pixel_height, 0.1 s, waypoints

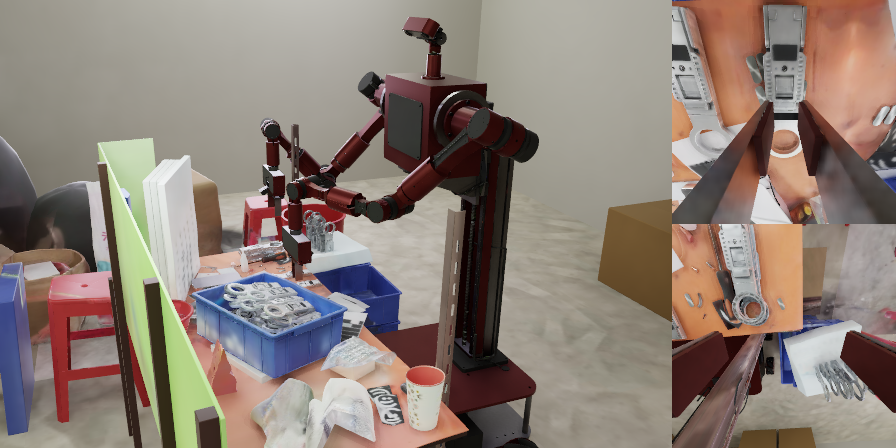R -225 751 2230, -1 100 2, -34 -2 94, 92. L -125 869 1899, 1 100 2, 39 1 -92, 19. Camera 917, 0 34 94, 100 0 0

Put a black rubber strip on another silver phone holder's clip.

R275208165 L297274050500500501493
